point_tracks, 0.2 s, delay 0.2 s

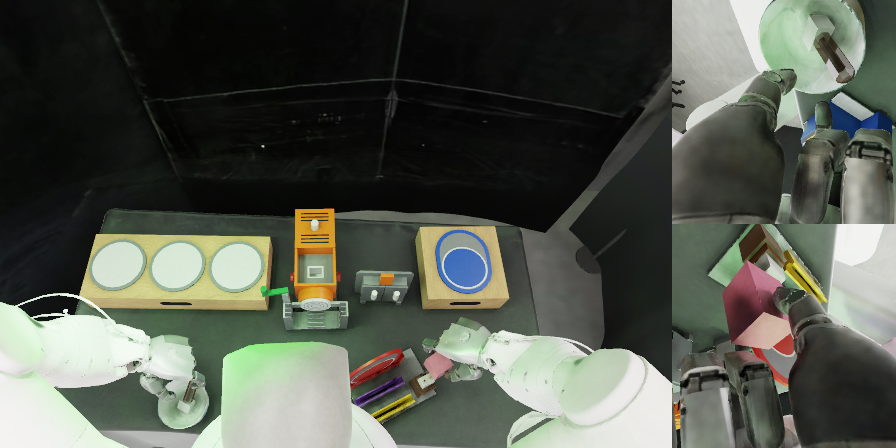R 229 300 1045, -9 52 85, 52 75 -41, 39, tips -50 -71 199, -49 -122 200, -26 -78 97, -6 -80 91, 13 -87 80. L -333 359 1049, -8 67 74, 85 -34 40, 34, tips -47 75 196, -46 117 196, -25 78 97, -4 81 92, 15 85 82. Camera 1220, 2 -48 -88
0: (459.1, 345.4, 0.943)
1: (433.7, 350.9, 1.057)
2: (450.5, 374.8, 1.033)
3: (-0.050, -0.071, 0.199)
4: (-0.049, -0.122, 0.200)
5: (-0.026, -0.078, 0.097)
6: (-0.006, -0.080, 0.091)
7: (0.013, -0.087, 0.080)
10: (173.8, 364.4, 0.961)
11: (194.9, 383.6, 1.060)
12: (170.8, 395.2, 1.039)
13: (-0.047, 0.075, 0.196)
14: (-0.046, 0.117, 0.196)
15: (-0.025, 0.078, 0.097)
16: (-0.004, 0.081, 0.092)
17: (0.015, 0.085, 0.082)

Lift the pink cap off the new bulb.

0: (459.6, 339.5, 0.949)
1: (442.5, 352.3, 1.056)
2: (448.6, 359.9, 1.048)
3: (-0.050, -0.070, 0.199)
10: (173.7, 364.3, 0.961)
11: (195.5, 383.3, 1.061)
12: (170.1, 395.5, 1.038)
13: (-0.047, 0.076, 0.195)
